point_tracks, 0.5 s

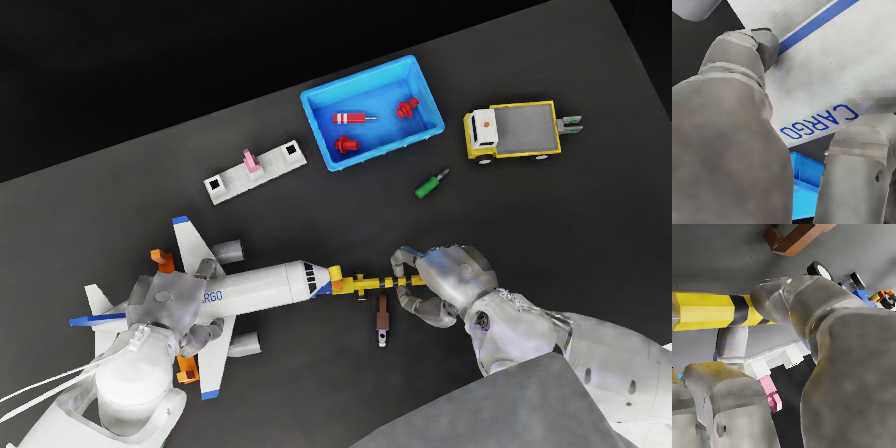R 95 87 961, -50 17 85, 3 98 -18, 11, tips -38 -90 191, -36 -107 192, -19 -80 96, 0 -82 92, 20 -87 81. L -179 111 903, 12 17 98, -21 -96 20, 54, tips -49 70 199, -48 136 200, -17 78 100, 1 80 93, 21 83 84. Camera 998, 0 -20 -98
0: (450.6, 273.3, 0.859)
1: (398.4, 271.6, 0.964)
2: (399.4, 291.9, 0.958)
3: (-0.038, -0.090, 0.191)
4: (-0.036, -0.107, 0.192)
5: (-0.019, -0.080, 0.096)
6: (0.000, -0.082, 0.092)
7: (0.020, -0.087, 0.081)
10: (178.8, 297.0, 0.786)
11: (204.7, 276.8, 0.910)
12: (213.9, 328.1, 0.896)
13: (-0.049, 0.070, 0.199)
14: (-0.048, 0.136, 0.200)
15: (-0.017, 0.078, 0.100)
16: (0.001, 0.080, 0.093)
17: (0.021, 0.083, 0.084)

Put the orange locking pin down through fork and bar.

0: (445.1, 274.7, 0.859)
1: (393.8, 276.1, 0.963)
2: (394.3, 289.3, 0.960)
3: (-0.038, -0.089, 0.191)
7: (0.020, -0.088, 0.081)
10: (178.9, 297.1, 0.786)
11: (205.3, 280.4, 0.909)
12: (213.2, 324.5, 0.897)
